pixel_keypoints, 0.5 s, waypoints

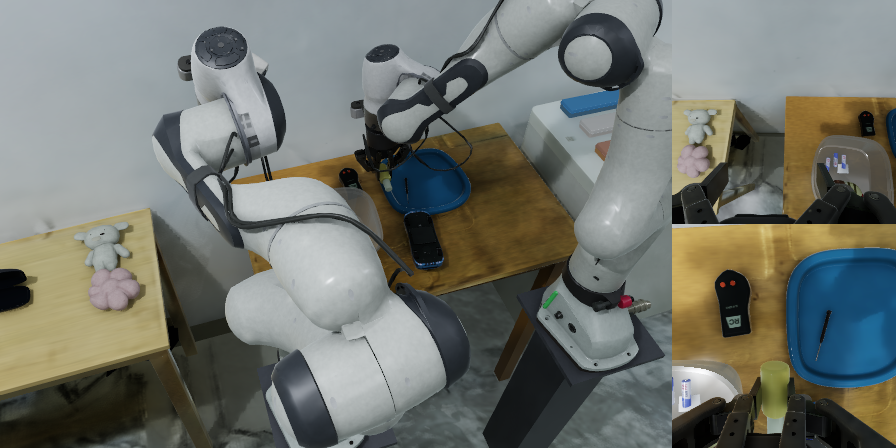R 118 -124 1462, 8 62 78, 97 -22 7, 26. L -208 -164 1118, -15 19 97, 95 -25 19, 87. Camera 1164, 0 -64 -77

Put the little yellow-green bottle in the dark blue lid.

R588351521580406519587404519
